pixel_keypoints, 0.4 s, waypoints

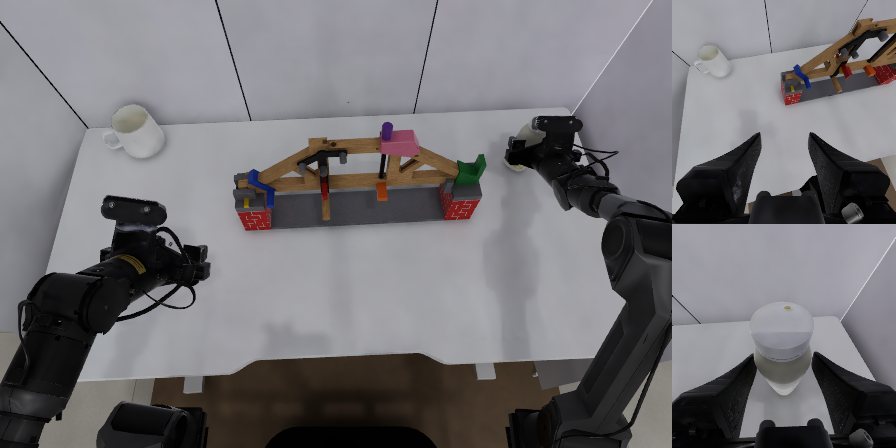R 416 -175 918, 1 -53 85, 100 1 -1, 69. L -231 38 637, 13 -19 97, 98 14 -10, 59. Camera 834, -2 -44 -90

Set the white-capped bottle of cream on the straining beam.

R714413507672379507710380507 L298574500373544500320531501
